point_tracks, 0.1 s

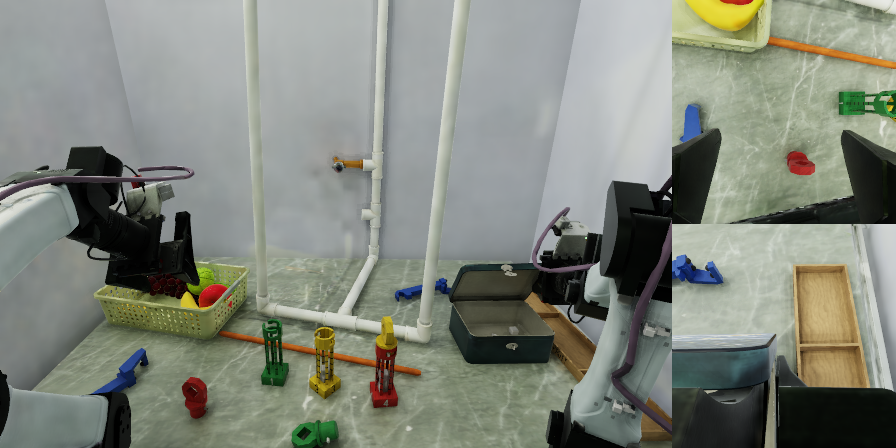R 431 132 783, 0 -9 100, 100 0 0, 2. L -285 94 627, 24 38 90, 97 -15 -20, 89. Camera 520, 0 -94 -35
0: (574.4, 303.2, 0.664)
1: (533.2, 285.9, 0.783)
2: (543.5, 285.9, 0.783)
10: (114.2, 258.8, 0.520)
11: (197.6, 275.4, 0.616)
12: (141.5, 283.0, 0.638)

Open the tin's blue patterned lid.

0: (573.9, 301.5, 0.663)
1: (533.6, 285.9, 0.783)
2: (543.0, 285.9, 0.783)
10: (114.2, 258.7, 0.520)
11: (197.6, 275.2, 0.616)
12: (141.6, 282.9, 0.638)
